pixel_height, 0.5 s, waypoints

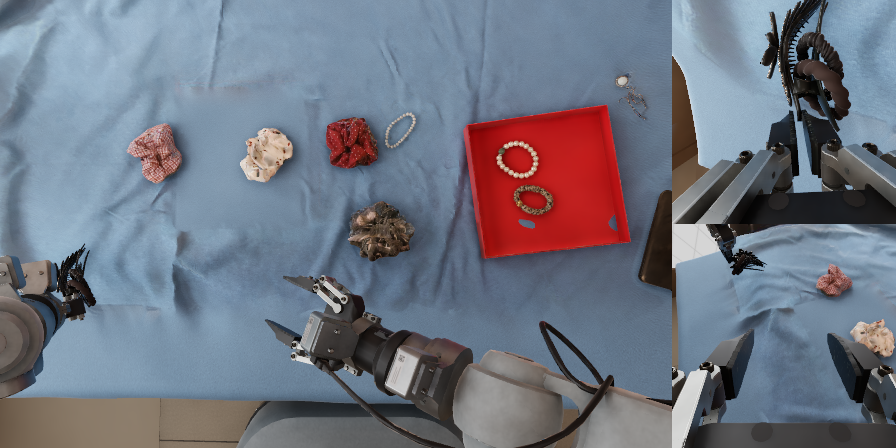R -97 609 -67, -77 56 29, 35 1 94, 60. L -474 770 -96, -30 95 -2, 92 29 26, 6. Camera 855, -4 100 5, 100 4 0

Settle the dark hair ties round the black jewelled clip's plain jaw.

R281301247500500500499 L070308099487543548494
